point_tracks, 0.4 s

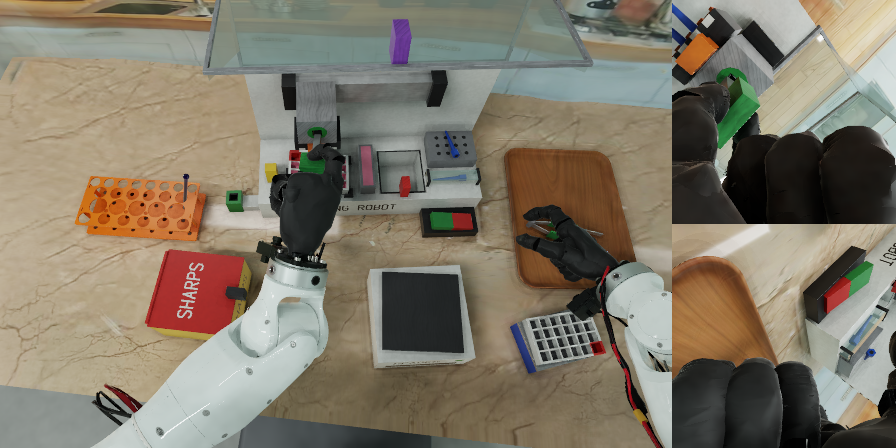R 323 29 761, -89 -10 45, -44 51 -74, 69, tips -53 -97 187, -34 -191 208, -24 -119 108, -11 -113 98, 0 -120 88. L -27 -89 648, -3 -64 77, 6 -77 -63, 9, tips -31 140 199, -26 151 188, -32 128 106, -16 126 95, -5 130 83. Camera 777, 1 -41 -91
0: (607.5, 249.8, 0.706)
1: (528.7, 227.6, 0.794)
2: (522.3, 255.5, 0.728)
3: (-0.053, -0.097, 0.187)
4: (-0.034, -0.191, 0.208)
5: (-0.024, -0.119, 0.108)
6: (-0.011, -0.113, 0.098)
7: (0.000, -0.120, 0.088)
10: (318.0, 213.6, 0.556)
11: (318.1, 153.9, 0.639)
12: (317.3, 170.9, 0.657)
13: (-0.031, 0.140, 0.199)
14: (-0.026, 0.151, 0.188)
15: (-0.032, 0.128, 0.106)
16: (-0.016, 0.126, 0.095)
17: (-0.005, 0.130, 0.083)

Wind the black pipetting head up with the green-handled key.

0: (607.4, 249.9, 0.706)
1: (528.6, 227.7, 0.794)
2: (522.2, 255.5, 0.728)
3: (-0.053, -0.097, 0.188)
10: (305.6, 231.8, 0.558)
11: (306.5, 188.2, 0.661)
12: (306.6, 200.6, 0.670)
